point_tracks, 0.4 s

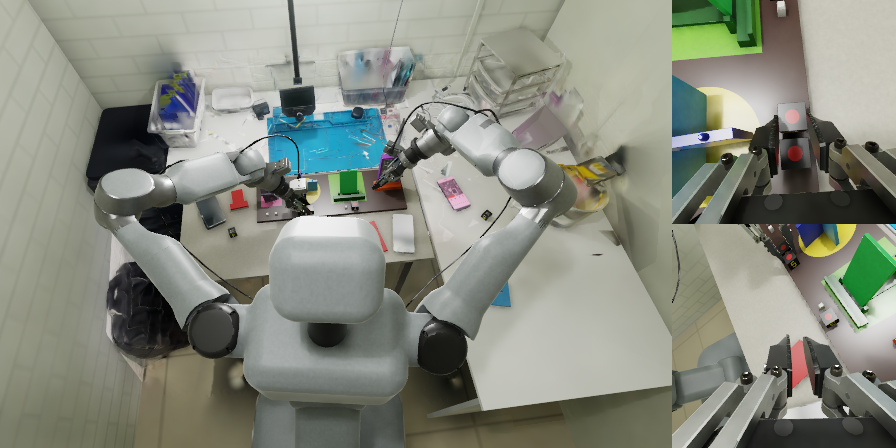R 122 -116 1175, -62 51 60, 32 -53 78, 15. L -95 -53 1304, 49 39 78, 11 86 -50, 24. Camera 1140, 1 -50 -87
0: (404.3, 162.3, 1.104)
1: (374.4, 188.8, 1.162)
2: (377.2, 183.5, 1.189)
10: (287.1, 192.3, 1.210)
11: (308.5, 213.9, 1.293)
12: (307.6, 203.1, 1.315)

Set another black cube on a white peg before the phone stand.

0: (404.3, 162.3, 1.104)
1: (374.4, 188.9, 1.161)
2: (377.3, 183.5, 1.190)
10: (285.8, 187.5, 1.185)
11: (307.4, 206.5, 1.274)
12: (306.8, 201.5, 1.284)
